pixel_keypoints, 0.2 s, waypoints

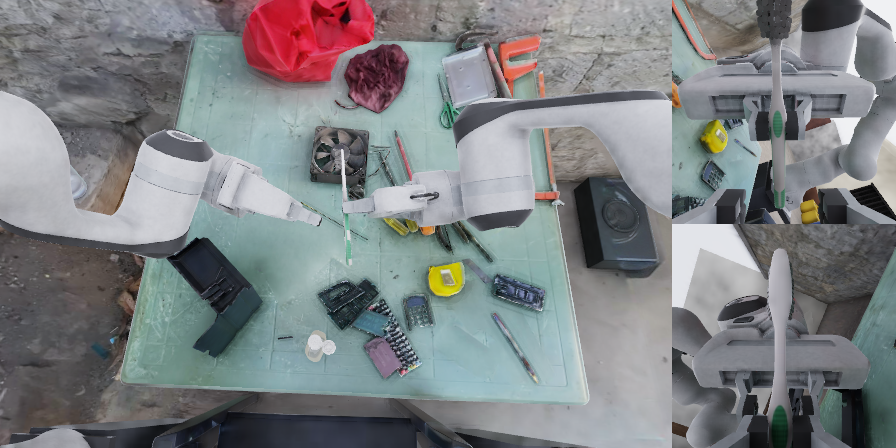R 21 -26 717, -99 11 -1, -1 2 100, 12. L -35 -7 713, 92 38 -2, -2 -2 -100, 40. Camera 860, 0 -38 -92

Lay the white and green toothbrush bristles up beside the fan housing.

R586464500513475503513477496 L429462501496503499498504506
